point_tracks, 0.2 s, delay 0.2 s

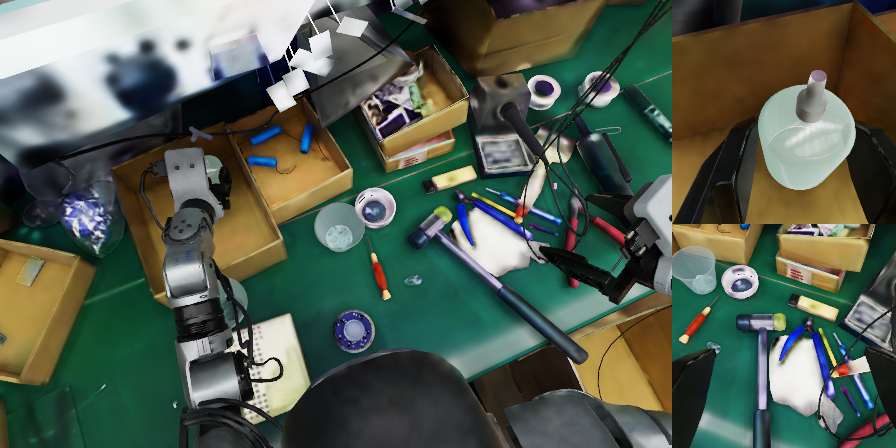R 264 3 474, -55 -35 76, 73 -64 24, 82. L -203 -84 683, -7 -65 76, 100 -9 1, 45. Camera 651, 0 -36 -93
0: (704.0, 272.9, 0.383)
1: (545.7, 256.2, 0.462)
2: (600.4, 197.8, 0.486)
10: (195.9, 218.9, 0.592)
11: (229.6, 169.5, 0.683)
12: (189.1, 173.1, 0.682)

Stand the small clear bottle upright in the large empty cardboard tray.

10: (197.7, 218.5, 0.596)
11: (228.8, 169.2, 0.687)
12: (192.9, 172.0, 0.686)
